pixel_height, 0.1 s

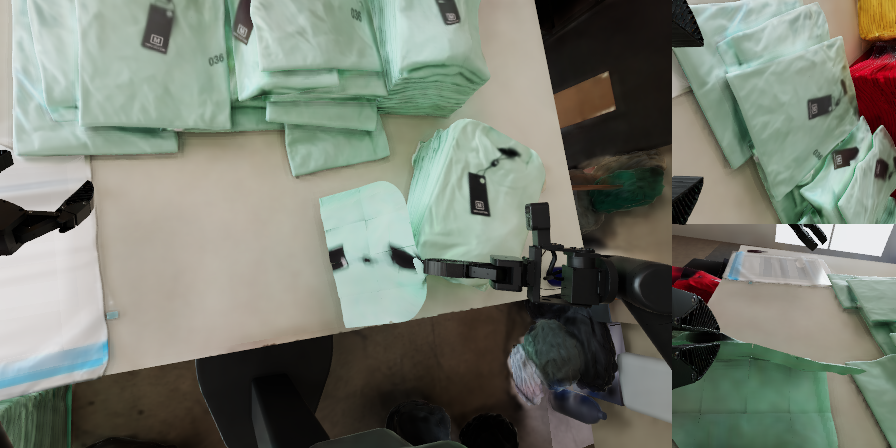R 387 530 17, -78 63 9, 63 76 16, 9. L -253 608 167, 28 56 78, 95 -2 -33, 105. Camera 758, 34 93 16, 94 -34 0

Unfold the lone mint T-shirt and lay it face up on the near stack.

R443263235501498501491
